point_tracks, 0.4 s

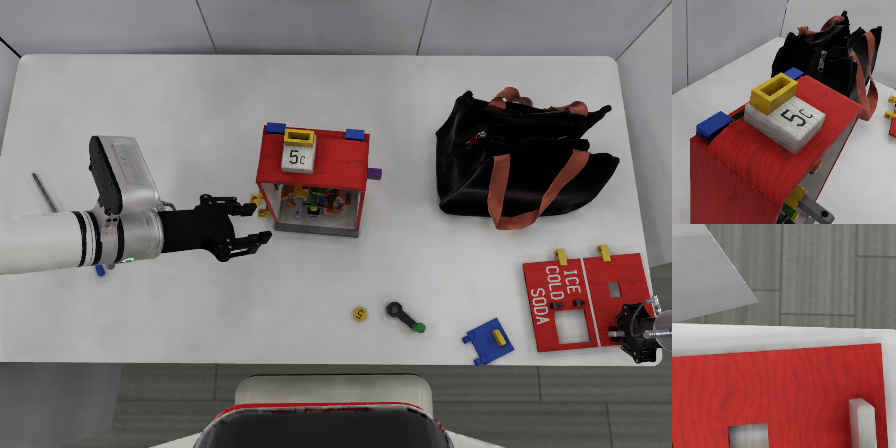R 465 180 813, 0 23 97, 9 97 -23, 10. L -112 0 656, 73 -8 68, 48 77 -42, 42. Camera 866, 0 -25 -97
0: (666.7, 332.3, 0.696)
1: (617.3, 324.3, 0.816)
2: (621.3, 342.9, 0.809)
10: (164.1, 231.9, 0.574)
11: (261.0, 242.3, 0.643)
12: (242.0, 206.2, 0.669)

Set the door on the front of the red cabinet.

0: (664.9, 334.0, 0.700)
1: (616.8, 328.9, 0.819)
2: (619.3, 341.3, 0.814)
10: (164.1, 231.9, 0.574)
11: (261.1, 242.5, 0.643)
12: (241.9, 206.0, 0.670)
